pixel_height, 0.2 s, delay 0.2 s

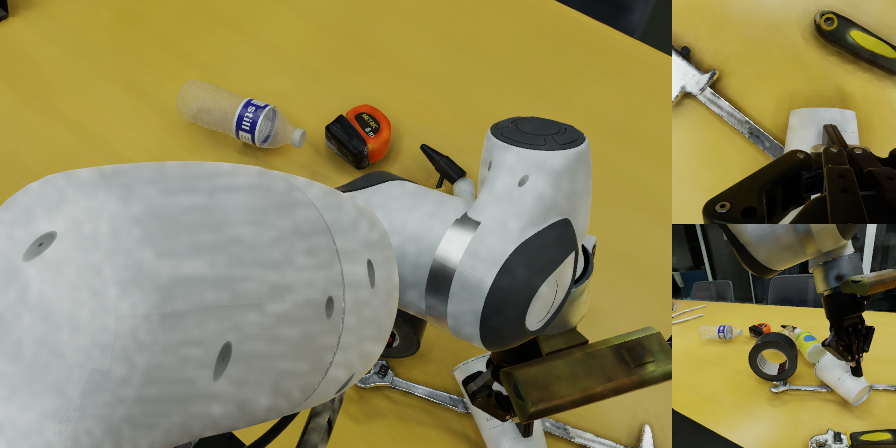R 192 718 238, 10 94 -34, -96 0 -29, 0. Camera 796, 0 83 56, 100 0 0

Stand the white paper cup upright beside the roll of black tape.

R515401082500504500552
